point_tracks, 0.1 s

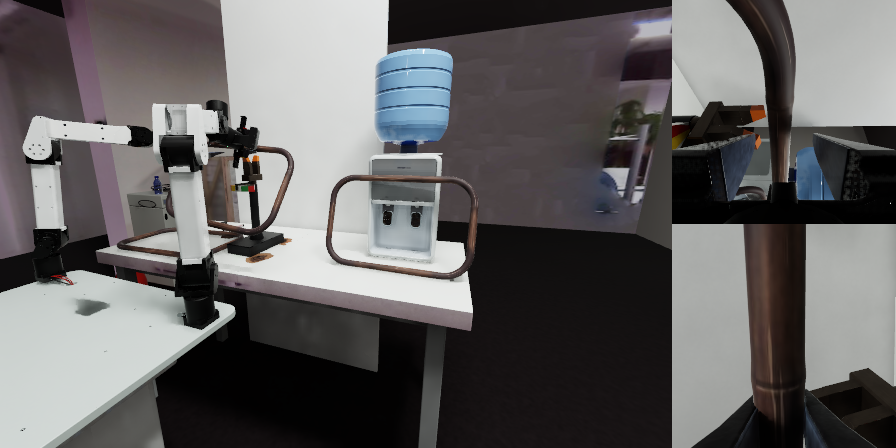R -288 -265 1035, 39 6 92, -18 98 2, 20. L -422 -293 1077, 74 -9 67, 8 -97 -22, 56. Camera 377, -1 -97 -23
0: (229.7, 137.8, 0.924)
1: (255.3, 143.3, 1.034)
2: (253.3, 154.4, 1.035)
10: (185.7, 140.9, 0.997)
11: (221.0, 133.4, 1.069)
12: (221.2, 154.7, 1.085)

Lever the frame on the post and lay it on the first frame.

0: (229.7, 137.8, 0.924)
1: (254.7, 146.1, 1.035)
2: (253.7, 151.7, 1.035)
10: (190.6, 141.8, 1.007)
11: (225.5, 135.4, 1.079)
12: (225.4, 155.2, 1.094)
